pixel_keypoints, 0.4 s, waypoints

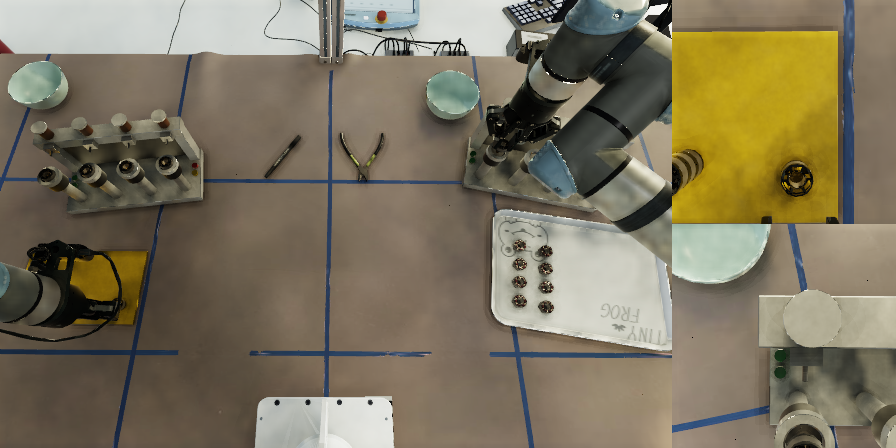R 343 -164 747, -1 35 93, 98 20 -7, 25. L -462 180 730, 0 36 93, 100 1 0, 39. Camera 802, 0 -35 -93

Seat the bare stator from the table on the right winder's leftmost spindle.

R697325505662381503672384505 L228621500286635500254634500
